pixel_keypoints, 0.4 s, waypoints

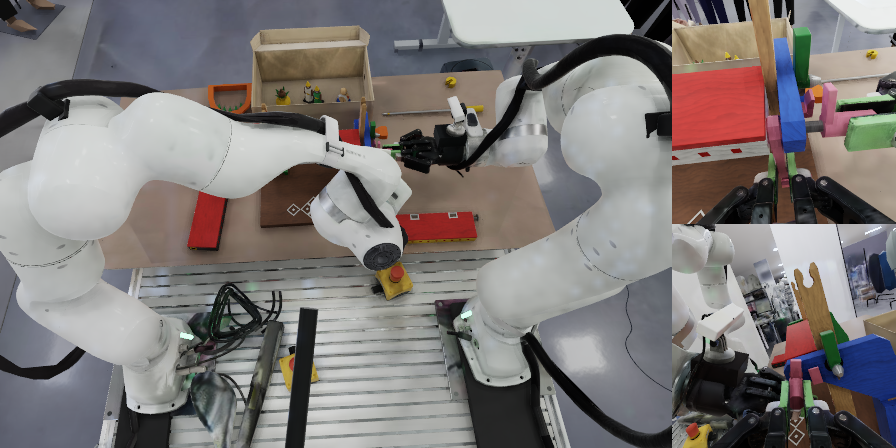R 122 -165 922, -100 5 -2, -5 -76 65, 17. L 64 -133 981, -4 -55 84, 100 -6 1, 9. Camera 939, -1 -43 -90

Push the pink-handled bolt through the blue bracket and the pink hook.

R599390500548397505547389494 L531455500530419500522420500
